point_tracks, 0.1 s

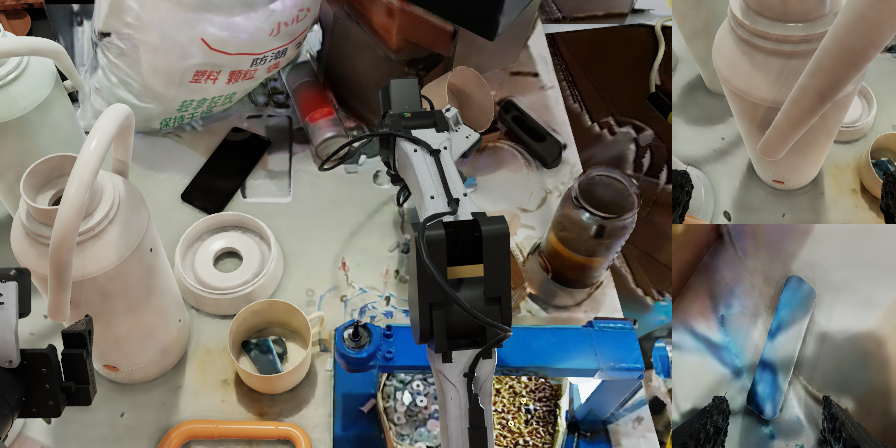R 161 -54 1067, 39 21 90, 71 56 -44, 48. L -281 98 638, -2 -39 92, 100 -1 2, 94. Camera 886, 0 -57 -82
0: (417.6, 167.7, 0.960)
1: (422.6, 178.3, 1.082)
2: (456.0, 201.4, 1.053)
10: (-24.3, 412.3, 0.527)
11: (96.7, 328.7, 0.639)
12: (-26.5, 329.9, 0.637)

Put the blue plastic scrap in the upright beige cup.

0: (419.6, 169.3, 0.976)
1: (426.8, 175.3, 1.098)
2: (459.5, 199.2, 1.068)
10: (-24.2, 412.4, 0.527)
11: (96.8, 328.7, 0.639)
12: (-26.4, 329.8, 0.636)
